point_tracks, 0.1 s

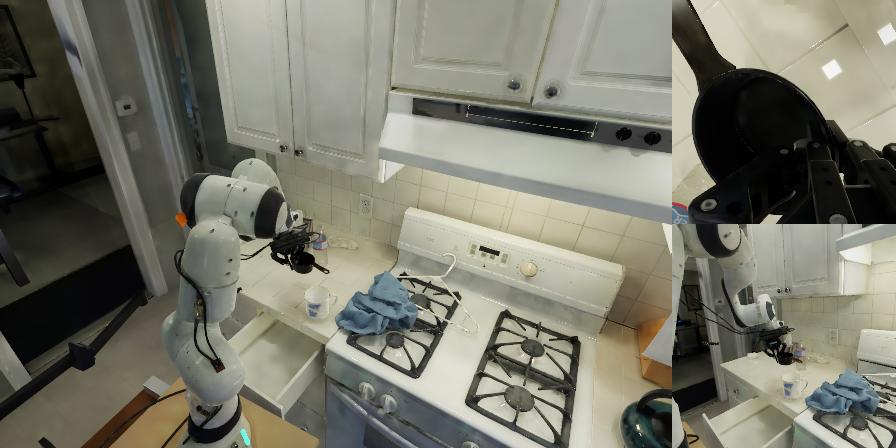R -162 158 1377, 17 82 55, -92 34 -22, 5. Camera 980, 0 -86 -52
0: (284.8, 240.8, 1.311)
1: (295.8, 264.9, 1.380)
2: (289.6, 267.3, 1.375)

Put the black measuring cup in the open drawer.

0: (269.6, 237.8, 1.273)
1: (281.9, 262.8, 1.341)
2: (276.6, 264.9, 1.337)
